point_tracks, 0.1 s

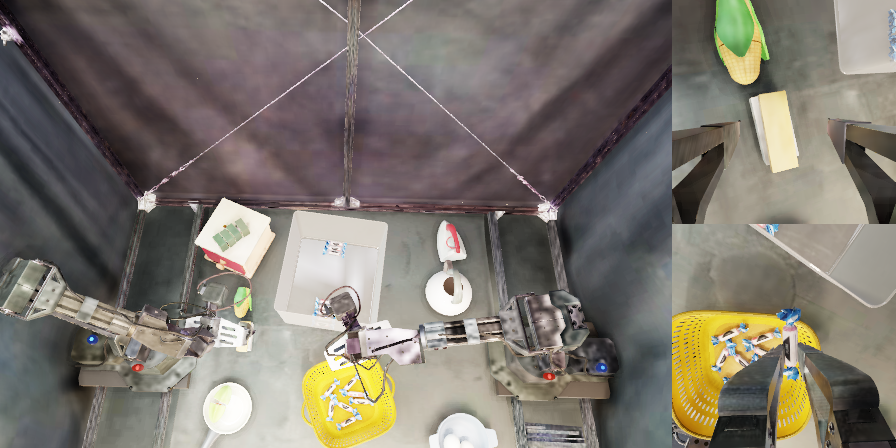R 47 282 1068, -5 28 96, 89 -41 17, 9. L -244 257 1161, 33 6 94, 94 10 -33, 62. Camera 1243, 0 -43 -90
0: (362.3, 346.8, 0.953)
1: (350.9, 351.3, 1.066)
2: (362.3, 345.3, 1.071)
10: (208.5, 336.7, 1.048)
11: (251.6, 331.3, 1.147)
12: (222.6, 325.5, 1.174)

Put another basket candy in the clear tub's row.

0: (358.3, 309.6, 0.946)
1: (347.0, 315.1, 1.060)
2: (353.7, 309.1, 1.064)
